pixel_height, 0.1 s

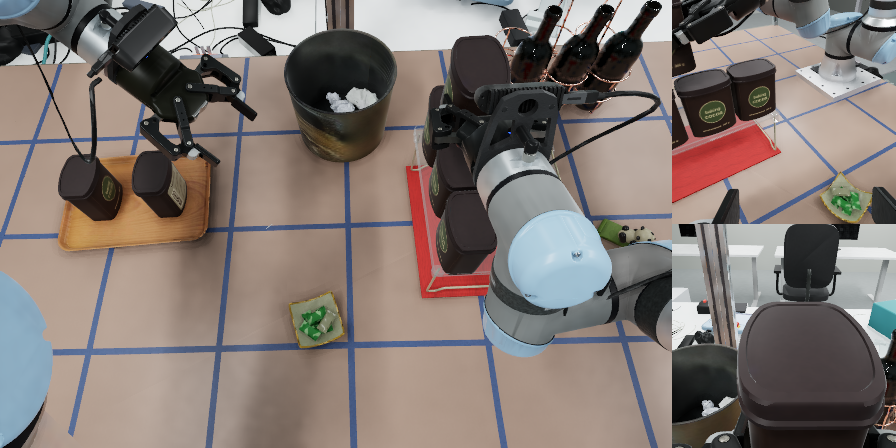R 170 473 406, -3 38 93, 100 -1 4, 65. L -154 489 358, 75 50 -43, -49 -1 -87, 87. Camera 804, -3 91 42, 100 4 0

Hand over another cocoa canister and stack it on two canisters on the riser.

R471100331500500500460 L224152281518516506501
